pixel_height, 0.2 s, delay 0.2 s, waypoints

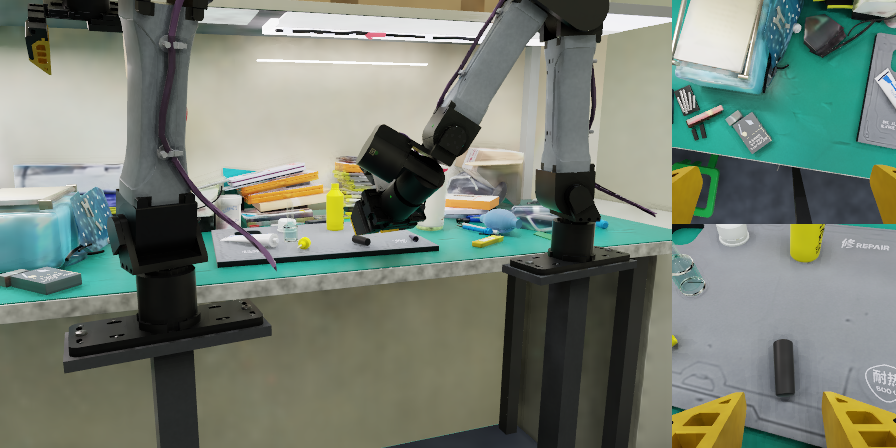R 63 187 921, -40 58 71, 88 1 48, 39. L -349 -75 782, -23 88 42, 89 1 45, 93. Camera 238, 0 19 98, 100 1 0

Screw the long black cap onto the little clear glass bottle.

R373226052504503501499
